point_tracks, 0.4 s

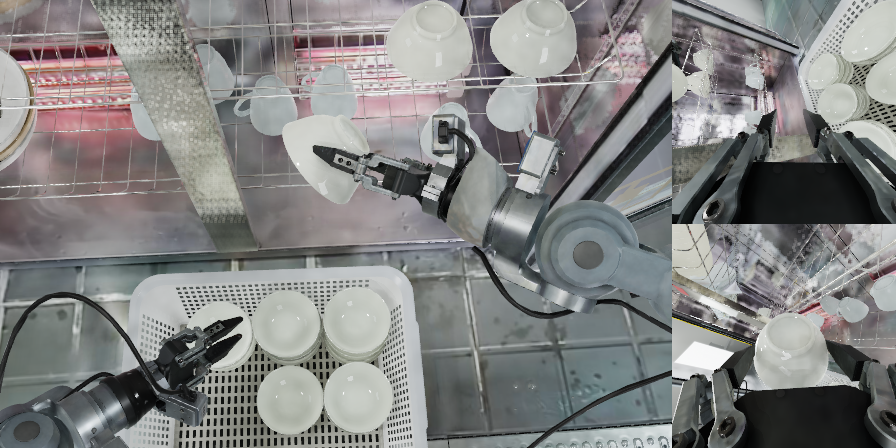R -2 -85 737, -84 -37 40, 45 -5 89, 96. L -142 150 897, 70 -39 60, -14 74 66, 37. Camera 1193, 0 -38 -92
0: (426.6, 186.3, 0.689)
1: (309.7, 148.0, 0.686)
2: (355.0, 153.7, 0.789)
10: (161.9, 375.8, 0.825)
11: (234.6, 343.0, 0.915)
12: (236.3, 317.5, 0.878)

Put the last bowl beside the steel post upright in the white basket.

0: (420.8, 229.1, 0.747)
1: (322.8, 186.7, 0.734)
2: (334.9, 194.6, 0.807)
10: (170.2, 378.8, 0.814)
11: (247.2, 338.9, 0.893)
12: (243.8, 314.4, 0.851)
